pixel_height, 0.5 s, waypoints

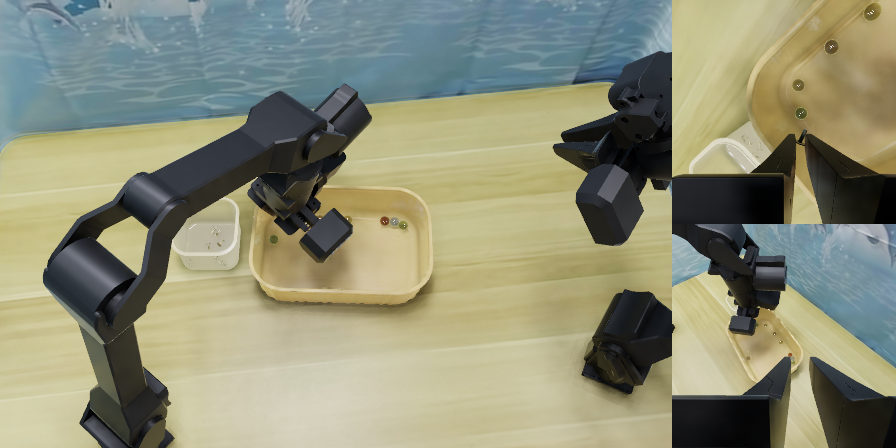R 215 561 386, -65 61 46, 57 -1 82, 13. L -83 841 468, -19 97 18, 71 26 -65, 5. Camera 935, -1 88 47, 100 1 0

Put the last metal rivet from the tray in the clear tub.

R564144370498500498501 L212215085483501483496
